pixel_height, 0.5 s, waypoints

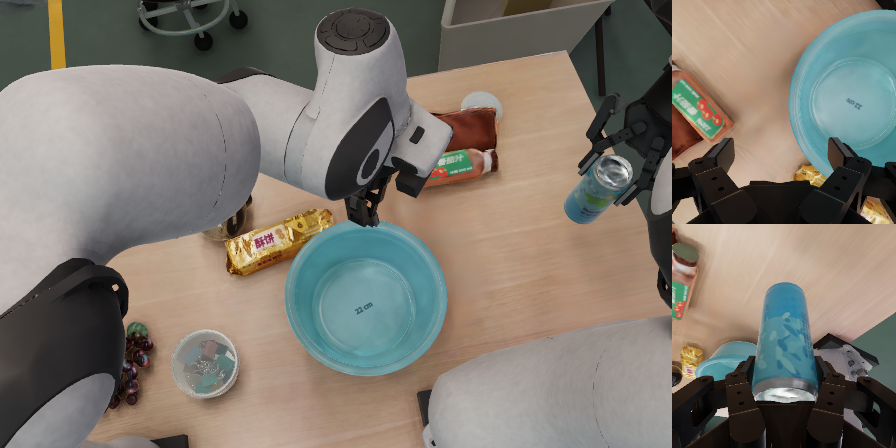R 345 777 361, -43 81 -40, 68 0 -73, 49. L 71 841 369, 17 98 -8, -52 2 -86, 82. Camera 992, 0 93 36, 100 0 0

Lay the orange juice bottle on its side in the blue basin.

R607180215500500500460 L438160132520436513488
